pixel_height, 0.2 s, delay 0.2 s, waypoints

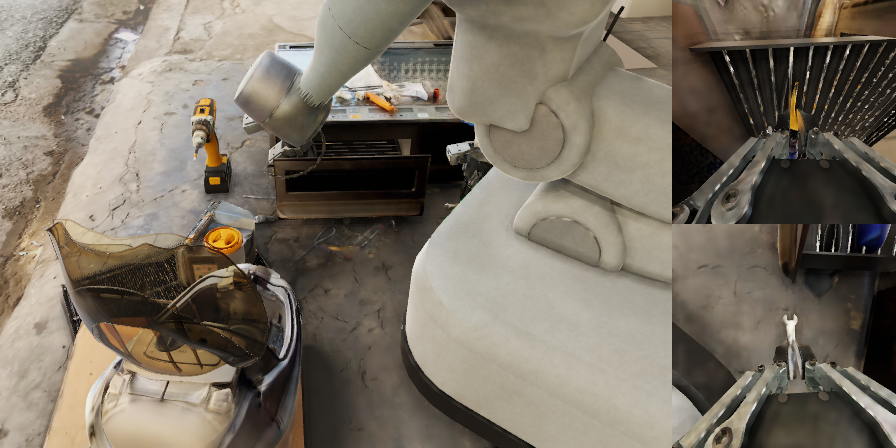R 290 743 953, -21 98 -3, -16 0 99, 12. L -39 738 1018, 31 94 17, -5 -16 99, 12. Camera 795, 0 65 76, 100 0 0

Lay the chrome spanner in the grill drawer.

R463201052499500500488 L320184058500499501501
